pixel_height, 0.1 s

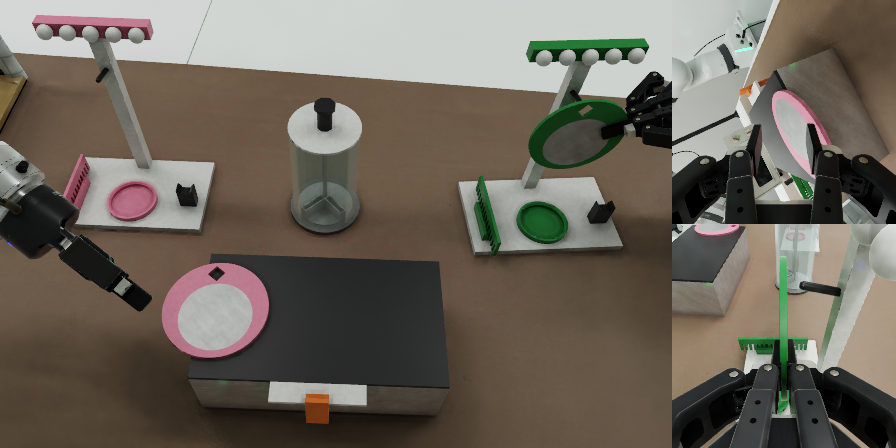R 379 545 564, -91 42 -5, -5 0 100, 6. L -219 587 322, 76 49 -43, -28 84 47, 40. Camera 733, 1 81 59, 100 -1 0

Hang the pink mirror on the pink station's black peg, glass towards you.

R610128190500500500494 L142280141480492480499
